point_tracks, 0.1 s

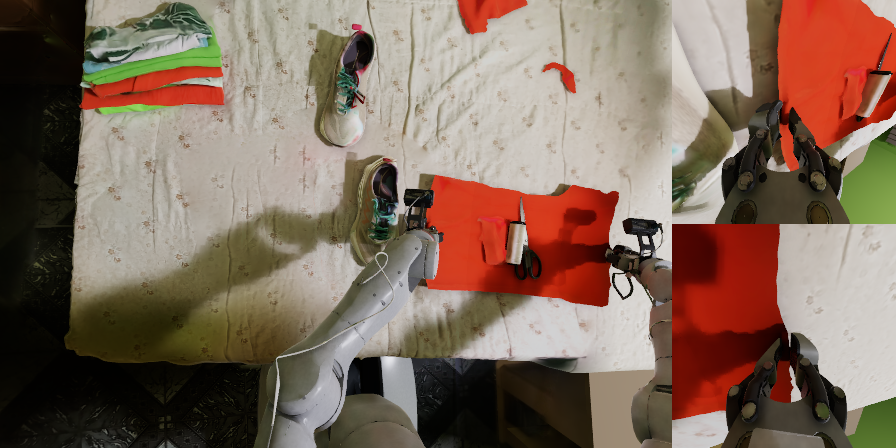R 794 83 987, 11 -25 96, 99 10 -9, 11. L 245 14 913, 37 -22 90, 93 8 -36, 8. Camera 916, 13 -4 -99
0: (642.3, 268.2, 0.871)
1: (605.3, 252.2, 0.988)
2: (616.6, 253.3, 0.985)
10: (421.3, 241.4, 0.804)
11: (433.2, 229.8, 0.908)
12: (422.3, 228.9, 0.918)

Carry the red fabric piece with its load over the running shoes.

0: (638.1, 266.9, 0.879)
1: (604.1, 251.3, 0.995)
2: (611.4, 252.1, 0.993)
10: (421.8, 242.7, 0.809)
11: (431.6, 230.9, 0.914)
12: (424.0, 230.2, 0.921)
